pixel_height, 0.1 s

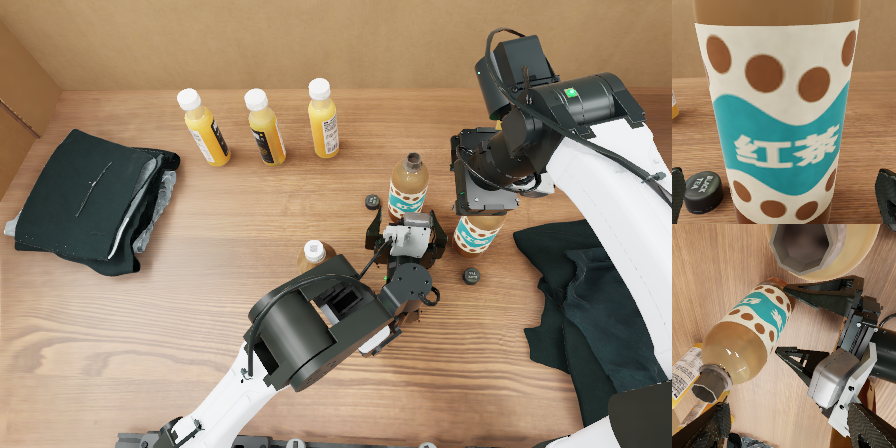R 146 522 313, -20 94 27, 2 28 -96, 60. L 89 686 356, 11 5 99, 99 2 -11, 91. Camera 752, -5 89 45, 100 6 0

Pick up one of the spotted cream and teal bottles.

R458187231500500500501 L407202071500500500501
